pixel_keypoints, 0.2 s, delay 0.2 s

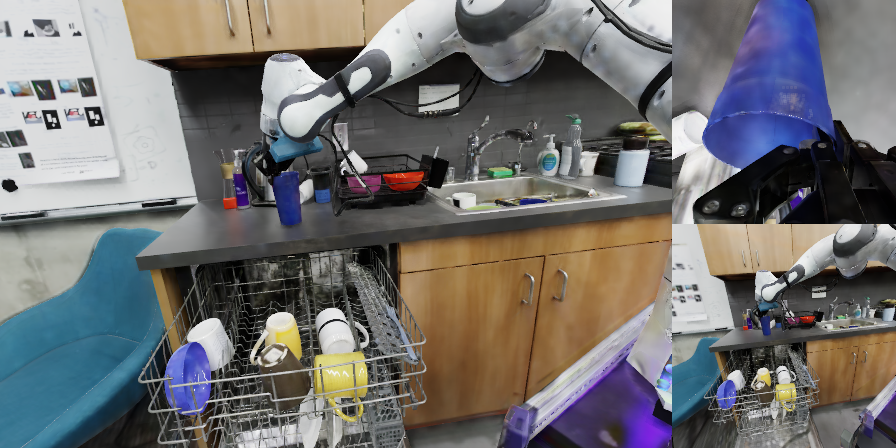R -184 -128 939, -22 69 70, -78 31 -55, 8. Camera 306, -7 -95 -32

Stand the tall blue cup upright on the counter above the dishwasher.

R440386505438436503433438509
